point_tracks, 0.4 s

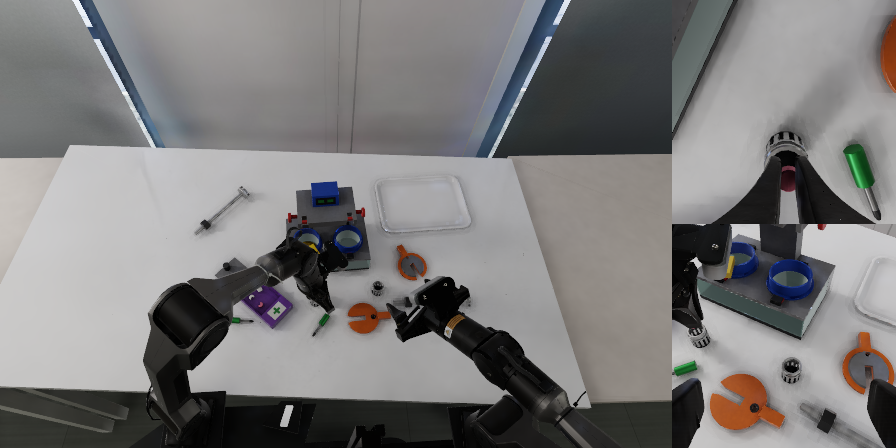R 154 150 817, -44 -26 86, 84 -46 29, 93. L -46 164 971, 13 46 88, 55 71 -45, 11. Camera 960, 1 -55 -84
0: (451.9, 325.0, 0.714)
1: (389.2, 311.6, 0.800)
2: (432.7, 283.2, 0.833)
10: (307.6, 274.5, 0.866)
11: (320.5, 296.7, 0.964)
12: (313.7, 286.6, 0.978)

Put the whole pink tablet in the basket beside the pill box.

0: (452.0, 324.9, 0.714)
1: (389.1, 311.6, 0.800)
2: (432.9, 283.1, 0.833)
10: (307.7, 277.0, 0.873)
11: (319.8, 297.8, 0.973)
12: (314.4, 289.6, 0.984)
